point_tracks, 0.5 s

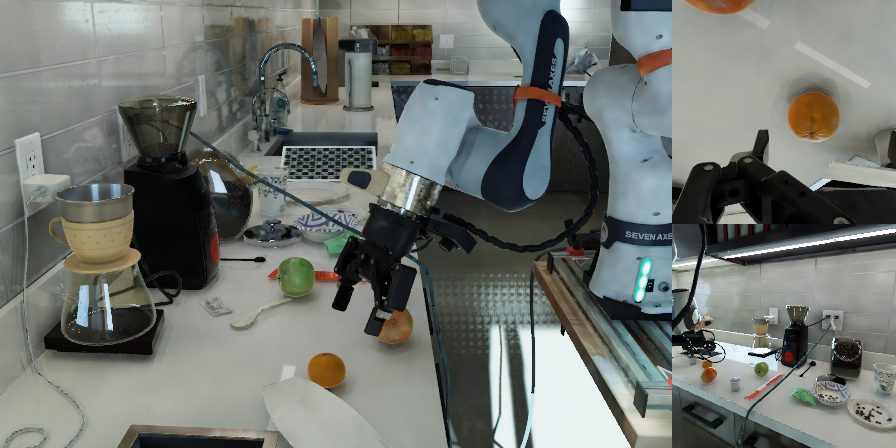R 23 135 931, -37 93 8, 46 26 -85, 88. Camera 490, 0 -96 -30
0: (386.1, 241.6, 0.922)
1: (335.0, 308.2, 0.977)
2: (373.1, 338.2, 0.885)

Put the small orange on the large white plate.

0: (381.8, 238.9, 0.919)
1: (329.5, 305.2, 0.974)
2: (367.2, 335.3, 0.883)
